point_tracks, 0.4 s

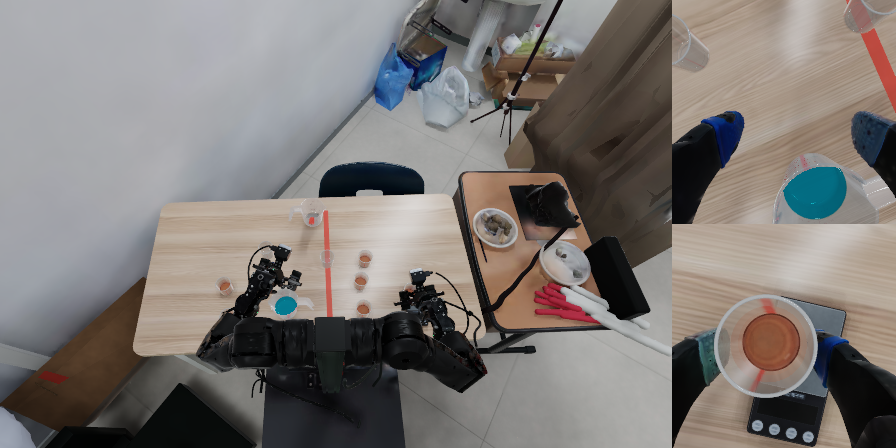R 254 230 1251, -14 -8 99, 97 -19 13, 49. L -166 154 1222, 21 -4 98, 92 34 -18, 70. Camera 1276, 2 -50 -87
0: (423.9, 301.6, 1.132)
1: (400.9, 293.8, 1.246)
2: (420.1, 289.4, 1.255)
10: (272.5, 277.0, 1.105)
11: (298.3, 275.4, 1.214)
12: (274.1, 265.5, 1.230)

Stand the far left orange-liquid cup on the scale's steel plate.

0: (429.6, 303.3, 1.142)
1: (406.7, 295.0, 1.256)
2: (425.2, 291.0, 1.264)
10: (272.5, 277.0, 1.105)
11: (298.4, 275.4, 1.214)
12: (274.1, 265.5, 1.230)
